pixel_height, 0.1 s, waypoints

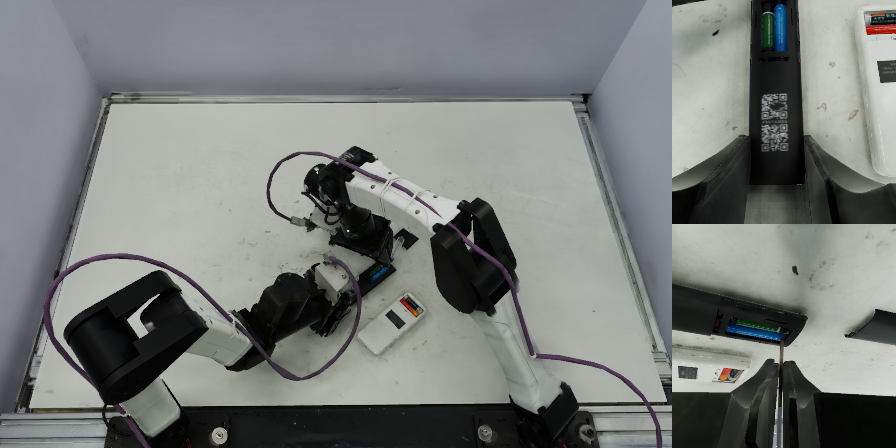R 89 903 465, 20 98 -3, 44 -7 90, 2. L 5 928 391, 69 45 56, 63 0 -78, 40. Camera 947, 0 86 51, 100 0 0

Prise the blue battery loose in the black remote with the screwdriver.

R384259045499500500498 L332311000493499509480
